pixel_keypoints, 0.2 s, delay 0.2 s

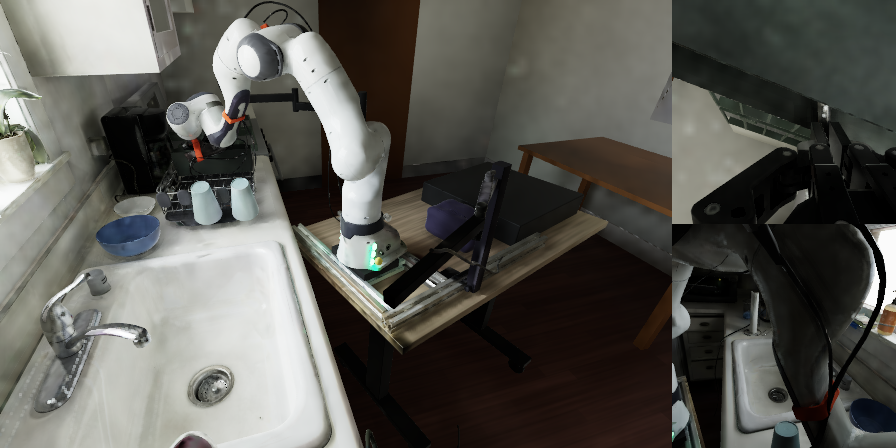R -538 -317 1395, -15 5 99, -87 46 -16, 9. Camera 605, 0 -86 -51

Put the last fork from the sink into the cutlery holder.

R360371498367384497364386498
